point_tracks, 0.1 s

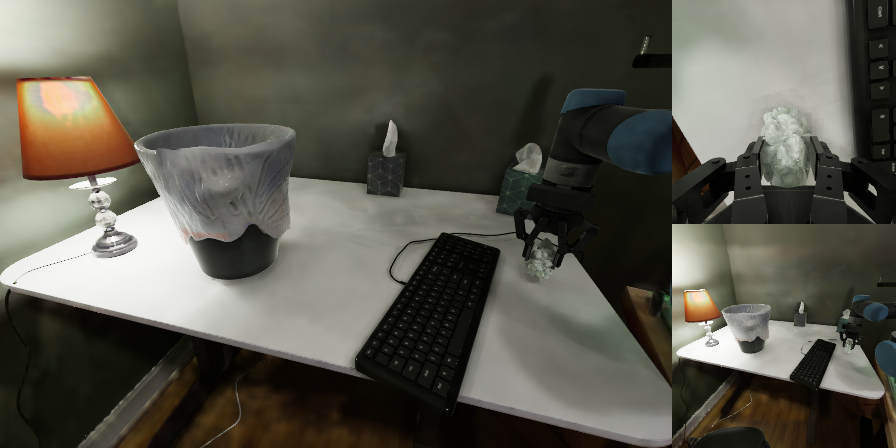R 408 63 626, 0 90 44, -77 -28 57, 37. Camera 389, 0 -90 -44
0: (561.0, 199.2, 0.573)
1: (559.1, 260.7, 0.609)
2: (526.4, 251.2, 0.642)

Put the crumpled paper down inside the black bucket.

0: (562.0, 193.6, 0.571)
1: (548.9, 252.4, 0.618)
2: (537.1, 249.1, 0.629)
